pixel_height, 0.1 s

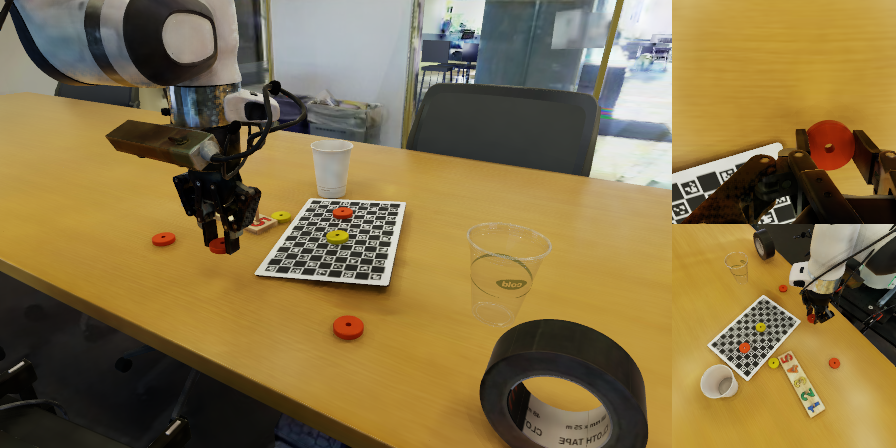R -161 292 545, -1 100 -1, -86 0 50, 37. Camera 352, 0 43 90, 100 -1 0

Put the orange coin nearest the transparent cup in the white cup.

R223240060501500499463
